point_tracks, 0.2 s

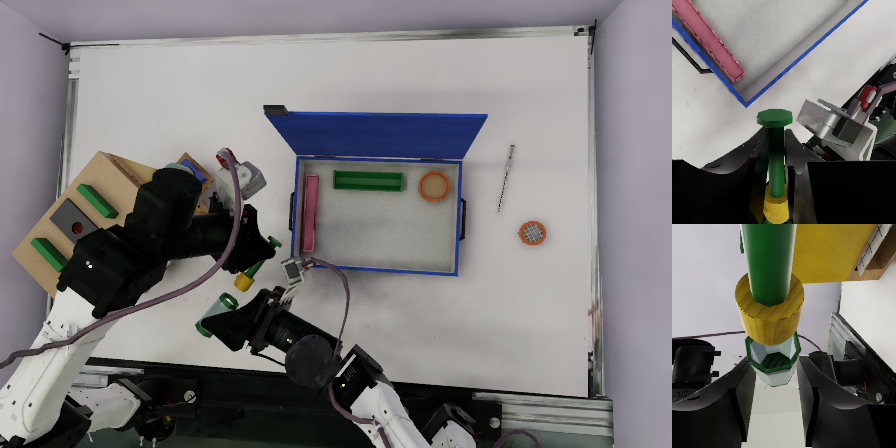R -188 153 698, -88 -43 21, 19 9 98, 34. L -111 35 688, 72 -9 68, 63 49 -60, 13. Camera 896, -13 -5 -99
0: (282.7, 355.6, 0.673)
1: (211.1, 321.1, 0.672)
2: (226.4, 316.9, 0.724)
10: (194.5, 257.3, 0.605)
11: (271.8, 251.6, 0.678)
12: (260.7, 240.9, 0.697)

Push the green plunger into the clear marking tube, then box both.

0: (281.7, 354.5, 0.671)
1: (213.3, 320.7, 0.683)
2: (218.8, 319.0, 0.703)
10: (188.4, 263.7, 0.602)
11: (266.6, 256.2, 0.673)
12: (260.4, 249.0, 0.685)
